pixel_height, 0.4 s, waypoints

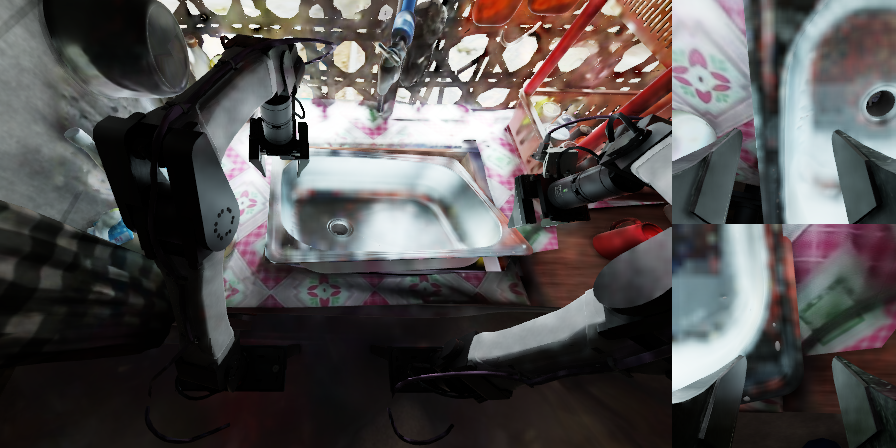R 441 481 238, 1 96 27, 100 -2 3, 71. L -129 457 361, -15 98 13, 99 14 9, 74. Camera 558, 0 90 43, 100 -1 0

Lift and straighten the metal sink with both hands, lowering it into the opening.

R514225041498500498499 L279177072498500504499
